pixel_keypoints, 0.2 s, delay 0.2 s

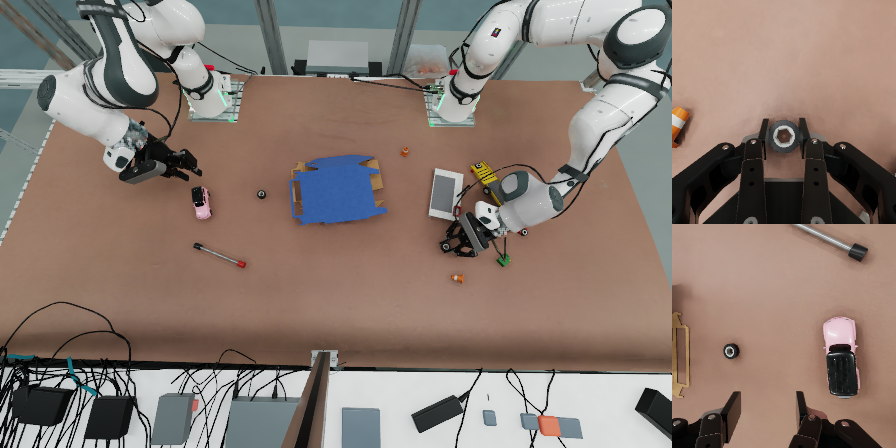R -456 -156 827, 33 31 89, -94 24 26, 50. L 397 82 941, -52 43 74, -31 -90 30, 32. Camera 932, 1 -32 -95

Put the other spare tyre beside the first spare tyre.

R322396500 L639513501608529496610536507
